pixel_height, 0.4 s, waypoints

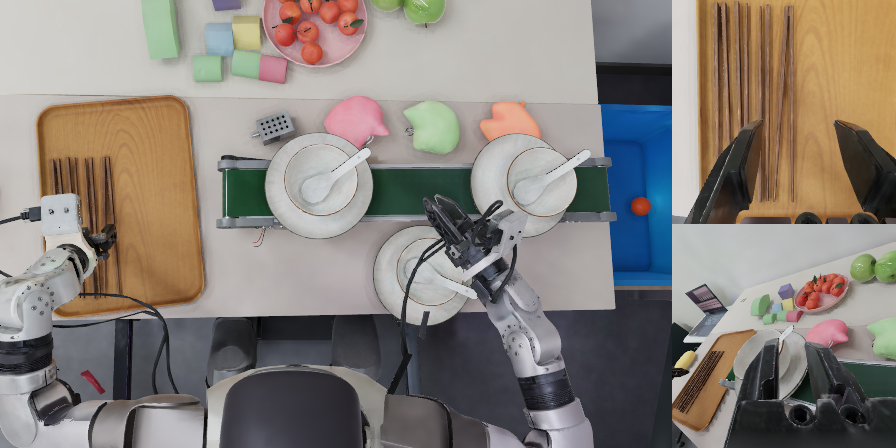R 191 699 111, -56 21 80, 76 51 40, 17. L -314 838 86, -5 88 48, 99 -1 12, 49. Camera 934, 8 99 12, 100 -8 0

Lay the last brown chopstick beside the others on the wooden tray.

done
